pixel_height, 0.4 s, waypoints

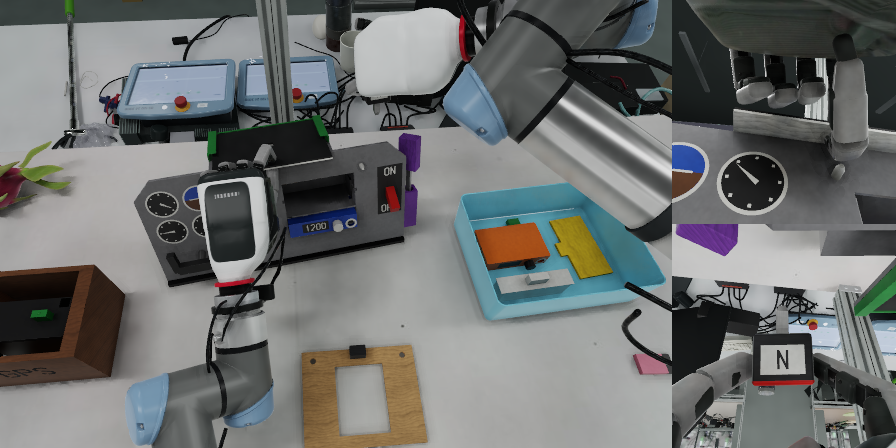R 72 512 600, -12 81 57, -98 0 -21, 42, tips -6 75 238, -4 139 227, -24 81 150, -42 83 144, -64 89 139. L -101 566 476, 22 30 93, -6 -94 32, 5, tips 7 106 224, 3 131 219, 19 91 151, 38 92 152, 53 88 140. Camera 794, 0 85 53, 100 -1 0

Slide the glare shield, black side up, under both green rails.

R376088282500500500458t500499500i500499500 L273164227499500500517t499495503i500502501m500500500
